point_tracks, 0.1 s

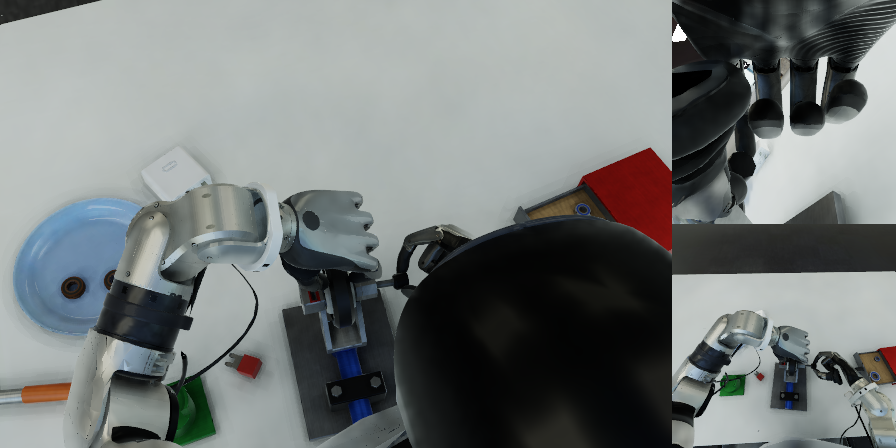R 67 55 683, -92 33 22, 18 84 -51, 14, tips -4 -76 133, -5 -104 131, 5 -76 88, 19 -80 85, 30 -85 75. L 2 52 649, -1 51 86, 97 -19 12, 19, tips -1 79 133, -3 112 133, 7 79 84, 22 81 85, 36 82 77. Camera 714, 0 -50 -86
0: (522.3, 240.5, 0.656)
1: (399.9, 265.0, 0.691)
2: (407.8, 295.2, 0.674)
3: (-0.004, -0.076, 0.133)
4: (-0.005, -0.104, 0.131)
5: (0.005, -0.076, 0.088)
6: (0.019, -0.080, 0.085)
7: (0.030, -0.085, 0.075)
10: (340.1, 212.7, 0.546)
11: (358.6, 275.6, 0.651)
12: (317.9, 283.8, 0.646)
13: (-0.001, 0.079, 0.133)
14: (-0.003, 0.112, 0.133)
15: (0.007, 0.079, 0.084)
16: (0.022, 0.081, 0.085)
17: (0.036, 0.082, 0.077)

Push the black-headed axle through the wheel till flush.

0: (515.9, 241.1, 0.656)
1: (395.5, 272.5, 0.687)
2: (400.3, 290.4, 0.677)
3: (-0.004, -0.076, 0.134)
10: (340.0, 212.7, 0.546)
11: (348.6, 277.6, 0.650)
12: (327.9, 281.8, 0.648)
13: (-0.001, 0.079, 0.134)
